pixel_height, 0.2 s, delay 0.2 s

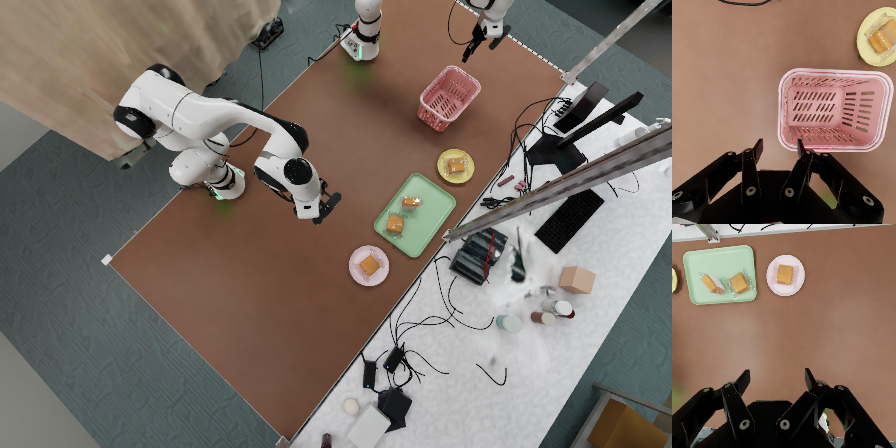R -87 1012 297, 3 100 4, -64 5 -77, 89. L 618 1167 1063, -4 100 -5, -63 -6 -77, 60. Camera 1405, 0 98 21, 100 0 0

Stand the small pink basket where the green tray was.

R313203392 L467056239500501500500
